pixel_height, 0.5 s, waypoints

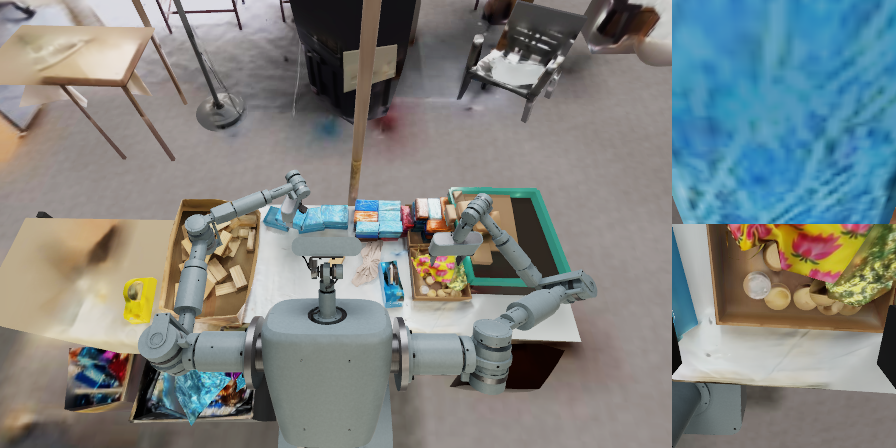R 374 1233 527, 0 100 -3, 100 1 2, 88. L -203 1303 765, -12 99 7, -31 3 -95, 78. Camera 1474, -2 87 49, 100 2 0

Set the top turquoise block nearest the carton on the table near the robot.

R446262239500500500499 L296262070498485508494
